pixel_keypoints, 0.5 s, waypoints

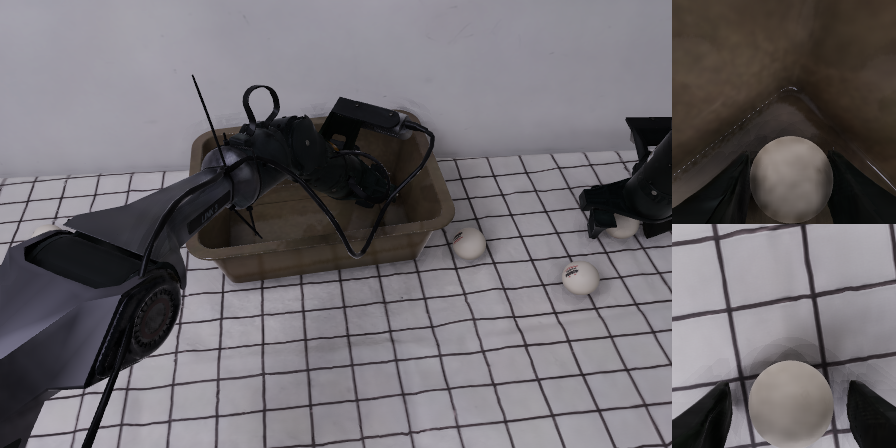R 361 3 700, 6 45 89, 100 0 -7, 60. L 43 -52 759, 45 12 89, 83 33 -46, 39. Camera 544, -4 -69 -73

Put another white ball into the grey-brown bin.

R829425500758498501809498503 L491412491556453487508428498
